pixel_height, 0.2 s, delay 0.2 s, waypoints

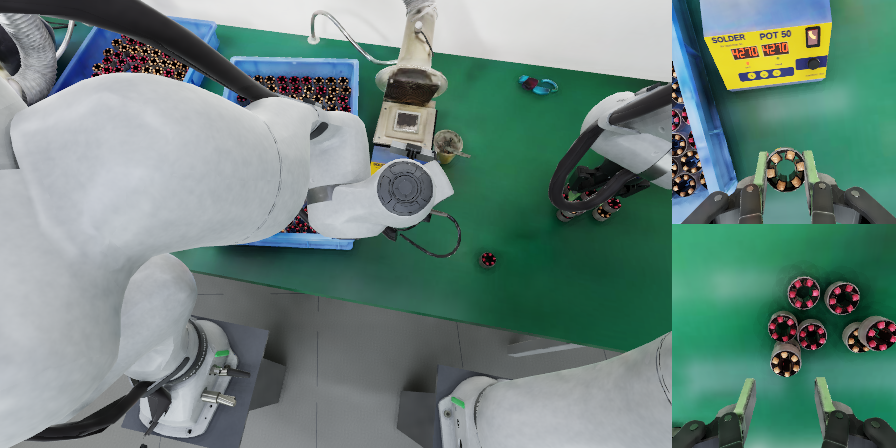R 568 735 390, 0 100 -1, 98 0 -18, 55. L 123 704 341, 12 93 36, 96 -1 -28, 34. Camera 831, 0 91 40, 100 0 0

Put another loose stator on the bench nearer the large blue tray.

R586197095500500500500 L421229097505497501466
